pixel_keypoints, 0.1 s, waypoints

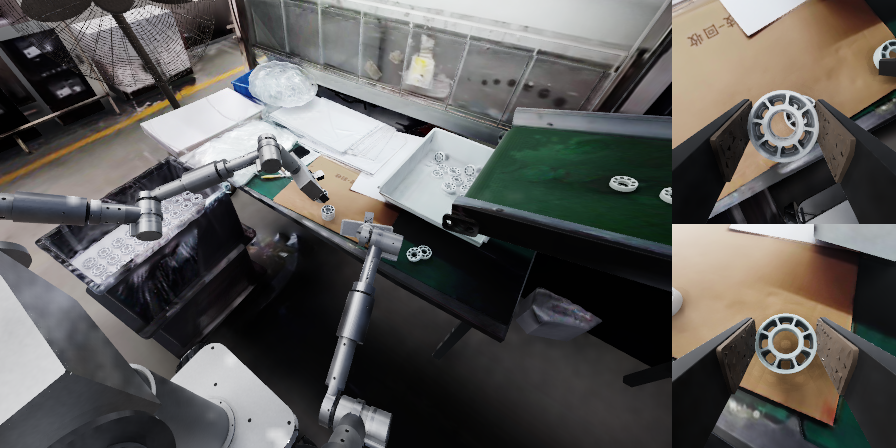R 109 14 992, 14 -5 99, 98 16 -13, 46. L -50 -104 1011, 44 38 81, 45 69 -57, 46. Camera 814, 0 -64 -77

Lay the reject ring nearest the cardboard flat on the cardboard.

R529507505523502503538505505 L464428501487463504480449496
